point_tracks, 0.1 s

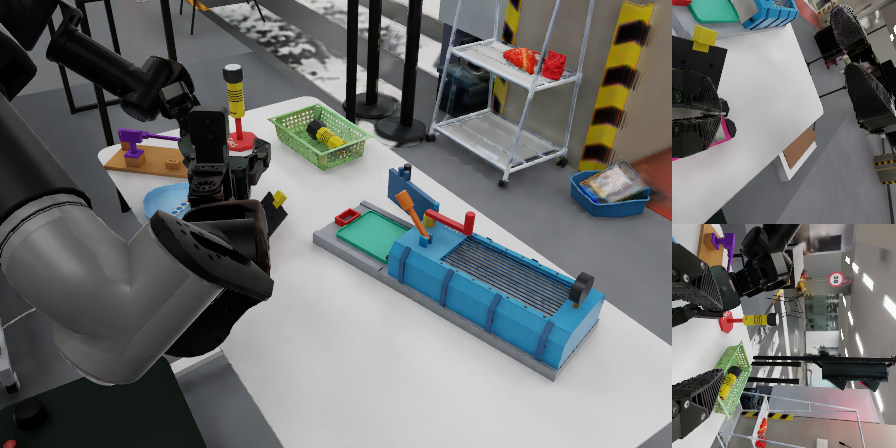R -167 -136 1023, 0 -51 86, 100 0 0, 61. L -196 -33 1119, 41 81 -42, -90 42 -7, 2. Camera 722, 0 -81 -59
0: (224.4, 173.7, 0.920)
1: (211.3, 142.0, 1.023)
2: (260.0, 141.8, 1.023)
10: (206.8, 155.7, 1.170)
11: (222.7, 208.3, 1.118)
12: (233.6, 203.3, 1.120)

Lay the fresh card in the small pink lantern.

0: (224.5, 173.5, 0.920)
1: (210.9, 141.8, 1.023)
2: (260.6, 141.7, 1.023)
10: (210.3, 157.3, 1.172)
11: (226.6, 209.4, 1.119)
12: (236.7, 204.7, 1.120)
